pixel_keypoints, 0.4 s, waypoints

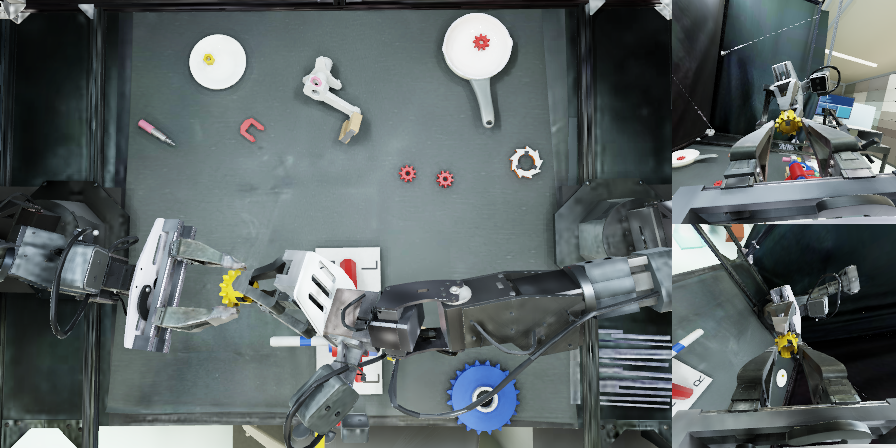R -89 72 497, -89 -1 45, -37 -54 -75, 29. L -110 71 510, 90 0 -43, -14 94 -30, 40. Camera 832, -1 -6 -100

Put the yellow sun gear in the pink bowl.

R519615500426614496405587503 L319588500393648496407548505
